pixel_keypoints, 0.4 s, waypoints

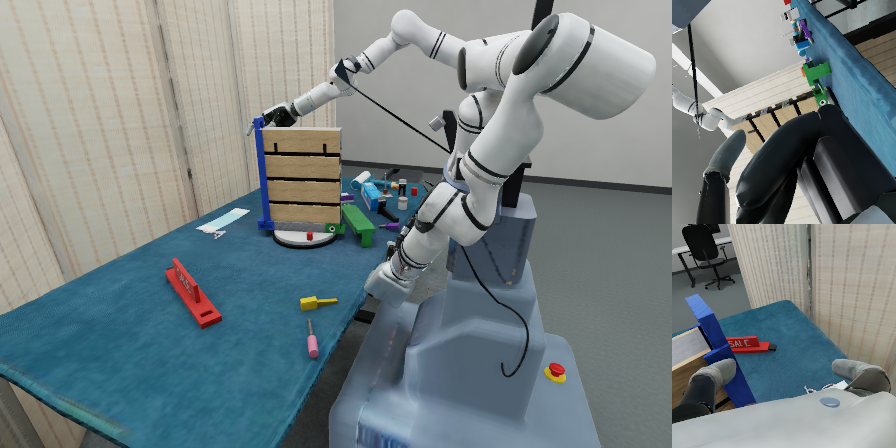R -246 -287 1092, -61 62 -49, -71 -14 69, 86, tips -5 74 141, -13 147 153, -15 87 76, -34 79 72, -51 80 66. L 106 79 771, -5 -45 89, -37 84 40, 72, tips 5 78 138, 19 142 152, 21 87 84, 37 78 73, 54 80 67. Camera 486, -1 -92 -40

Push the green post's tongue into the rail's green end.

R455337519448369526424368519t500500500i500500500 L558604500538579502557526498t500500500i500499500r500500500
